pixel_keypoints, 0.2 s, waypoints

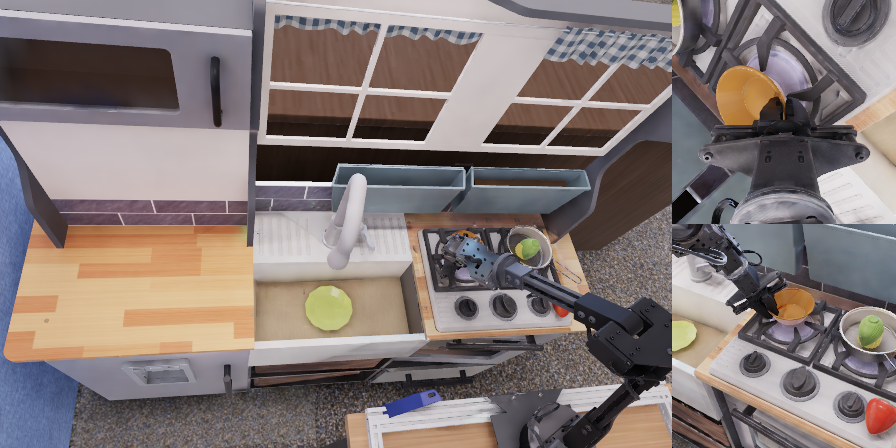R 235 70 904, 14 16 98, -70 72 -2, 6. Camera 814, 18 -47 -86

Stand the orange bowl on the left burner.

R628545500629542500611567499
